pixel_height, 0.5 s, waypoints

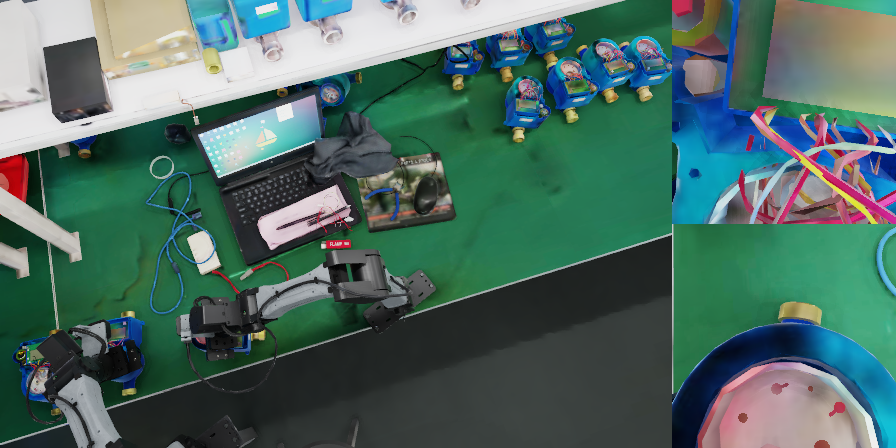R -310 1193 144, -58 81 -11, -19 0 98, 97. L -521 1192 82, -6 97 24, 94 -2 34, 98. Camera 1274, 0 94 34, 100 0 0

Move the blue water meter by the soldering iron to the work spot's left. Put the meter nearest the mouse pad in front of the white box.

R199334184499496505501 L092370185506495505500
